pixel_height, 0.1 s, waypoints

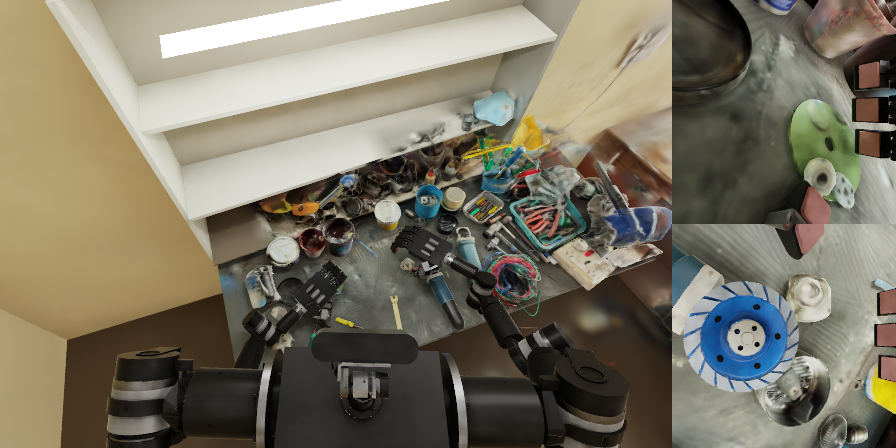R 278 1379 708, -81 54 -21, -5 29 96, 92, tips -31 89 164, 11 185 206, 6 210 182, 8 230 153. L -59 1450 620, 83 56 4, -2 10 -99, 74, tips -24 -98 157, -10 -175 183, -17 -197 158, -18 -214 128. Camera 1467, -2 84 55, 100 2 0

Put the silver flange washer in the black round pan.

R412263088501500500499t500501499i500500500m500500500r499500500 L330291017500500500499t499500500i500500500m500500500r500500500
